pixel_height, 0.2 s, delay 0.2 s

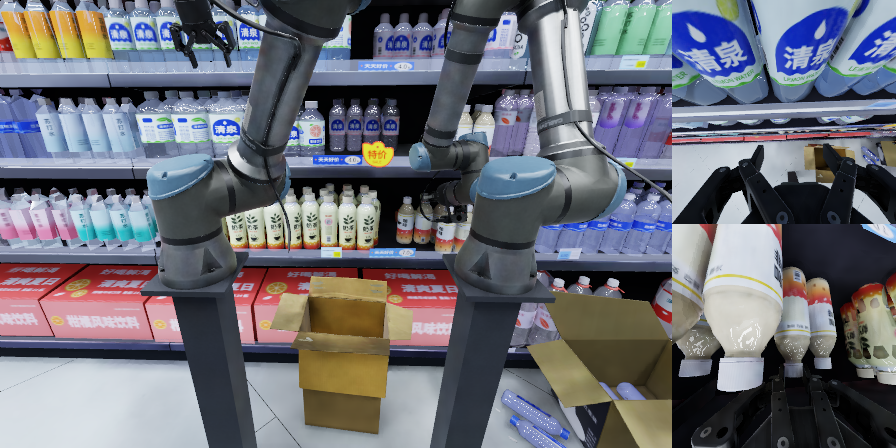R 326 377 1097, -25 40 88, -96 0 -28, 29. L -330 -43 958, 4 89 45, 100 -2 -5, 88. Camera 561, 0 40 92, 100 0 0

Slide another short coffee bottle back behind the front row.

R423203185500500500472
